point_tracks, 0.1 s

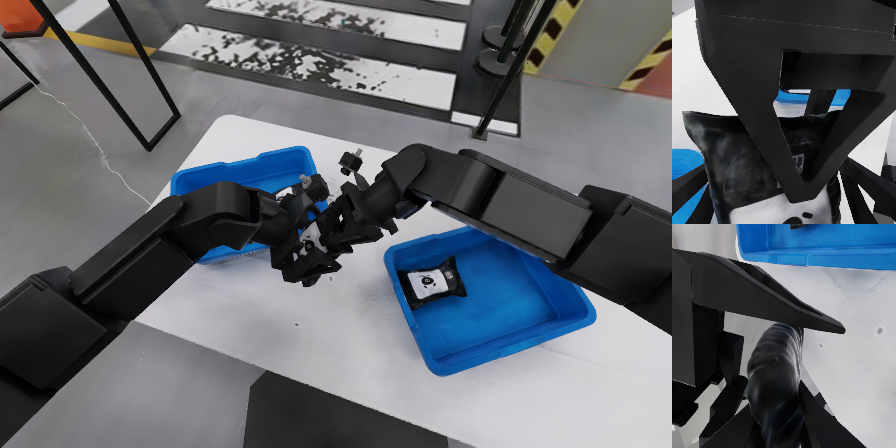R -9 25 469, -72 55 42, 60 19 78, 19. L -13 33 489, 77 29 58, 20 74 -64, 88. Base. Camera 600, 0 -50 -87
0: (391.1, 194.7, 0.418)
1: (322.3, 238.0, 0.454)
2: (337.6, 241.6, 0.484)
10: (261.6, 223.0, 0.420)
11: (334.8, 271.9, 0.455)
12: (322.4, 220.1, 0.524)
base: (0.000, 0.000, 0.000)

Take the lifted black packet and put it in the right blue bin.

0: (392.7, 194.6, 0.419)
1: (325.4, 238.2, 0.458)
2: (338.0, 241.2, 0.483)
10: (261.6, 223.1, 0.420)
11: (335.0, 272.3, 0.454)
12: (322.3, 219.8, 0.524)
